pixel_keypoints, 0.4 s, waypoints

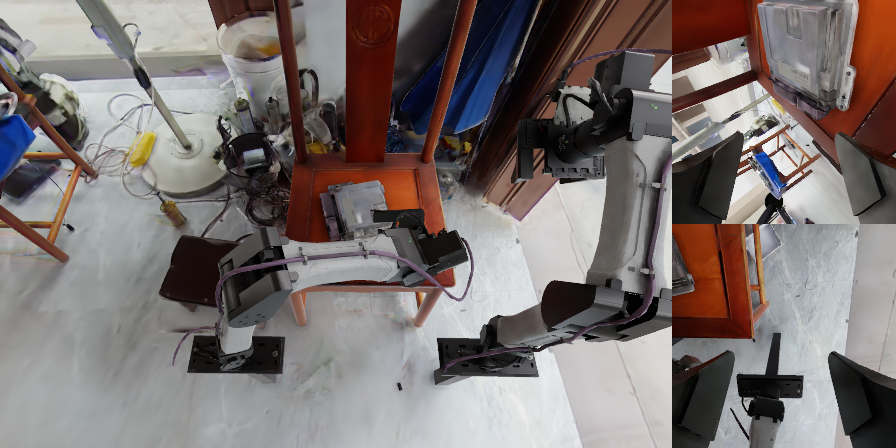R 382 -90 688, 0 2 100, 100 2 0, 87. L 91 16 816, -3 -37 93, 5 93 37, 86. Camera 1297, -1 -48 -88

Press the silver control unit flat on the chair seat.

R745412500 L549548507540546507541476504
